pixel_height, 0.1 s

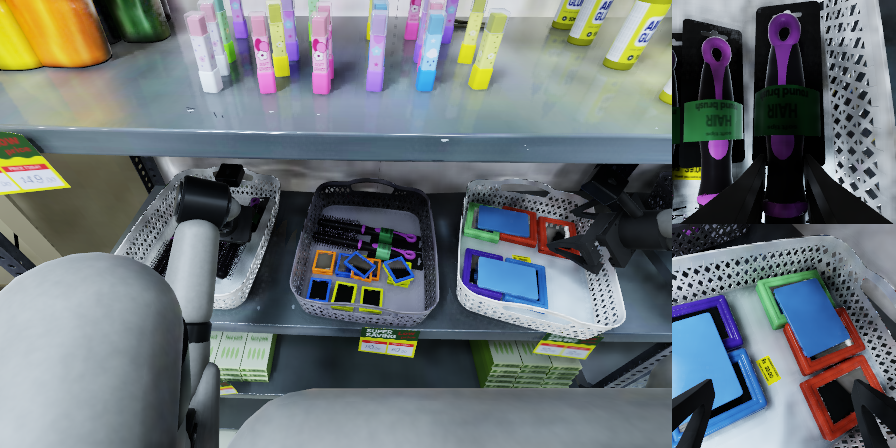R 399 418 394, -38 67 64, 69 -26 68, 86. L -195 497 470, 9 82 56, 99 -2 -13, 24. Base. Camera 547, 0 72 70, 100 0 0

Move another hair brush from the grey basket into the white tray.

R568230129500500500501 L242233038500499500479 B500500500
